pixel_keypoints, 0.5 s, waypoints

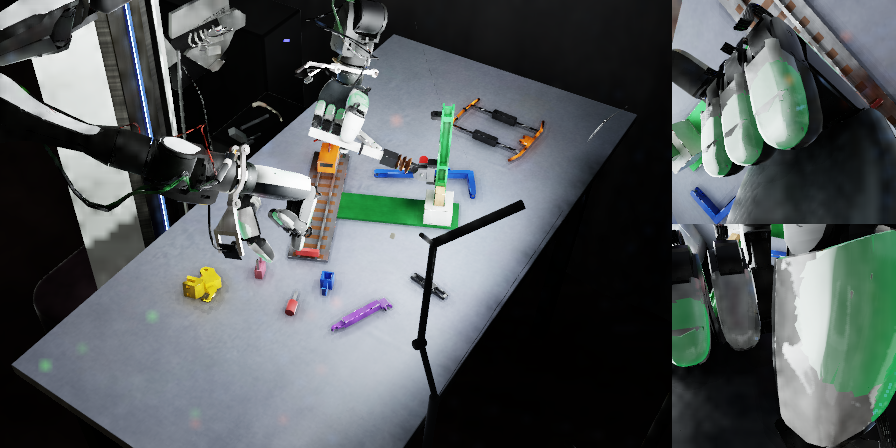R -84 40 1260, 0 71 71, -89 32 -31, 32, tips 34 101 73, 35 44 78, 22 75 8, 38 73 -4, 53 71 -16. L 19 -146 1420, 29 78 -55, -29 63 72, 11, tips 28 -91 76, 26 -53 78, 19 -74 16, 36 -73 4, 52 -73 -7. Camera 1044, 0 -71 -70

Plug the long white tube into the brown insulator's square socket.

R444455500463528501432546499t500499500i500501500 L499311500513386497517375503t500500500
